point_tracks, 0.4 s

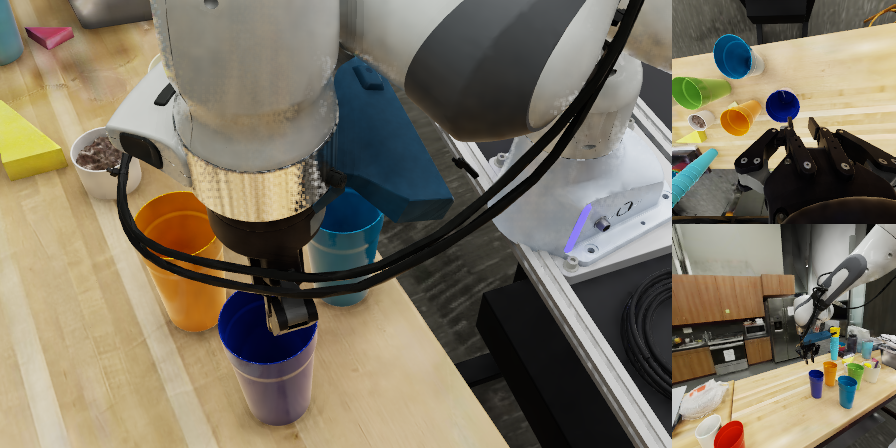R -47 57 591, -2 57 82, 33 78 -53, 32. Camera 732, 0 -63 -77
0: (266.1, 207.3, 0.493)
1: (265.7, 271.0, 0.605)
2: (284.9, 327.2, 0.578)

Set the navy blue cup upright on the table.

done
